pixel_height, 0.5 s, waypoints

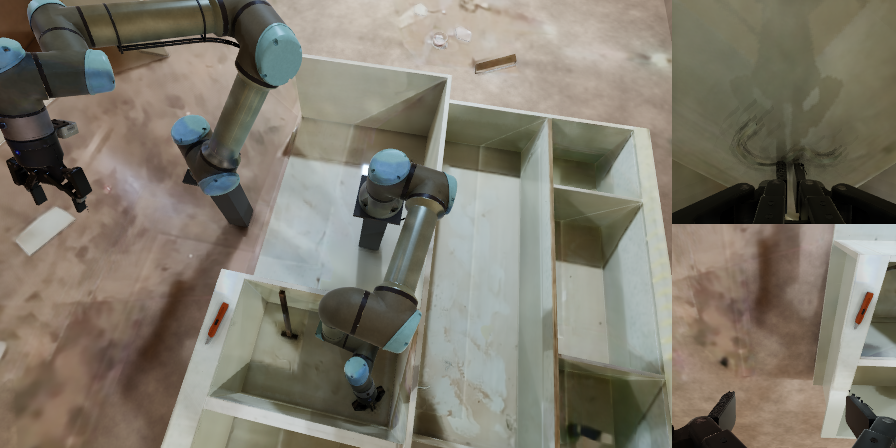R -585 704 328, -11 87 -48, 98 2 -20, 87. L 135 1515 -116, 23 88 -41, 88 -1 48, 8. Camera 1586, 0 93 38, 100 0 0

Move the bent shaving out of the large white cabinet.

L372404070503500502501
